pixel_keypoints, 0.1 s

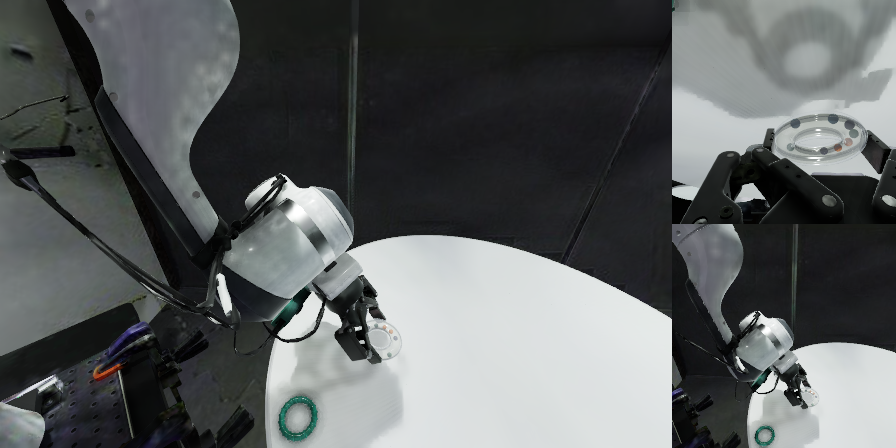R 81 217 467, 55 79 27, 26 -47 85, 84. Camera 473, -1 -88 -48

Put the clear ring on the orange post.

R492541479528641496532587477
